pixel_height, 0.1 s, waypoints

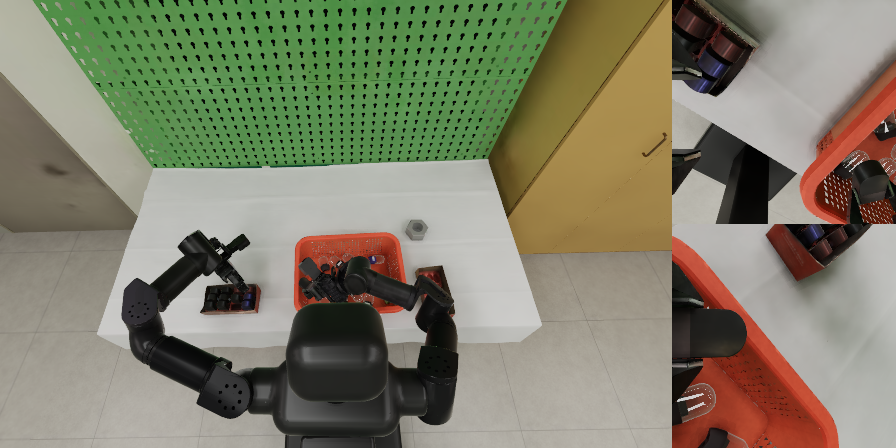R -133 1253 488, -48 81 33, 63 6 77, 36. L -378 1201 478, 39 89 -24, 55 -44 -71, 53. Camera 1403, -2 85 53, 100 2 0

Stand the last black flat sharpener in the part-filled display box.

R307287154507491509464 L249283210491484492501
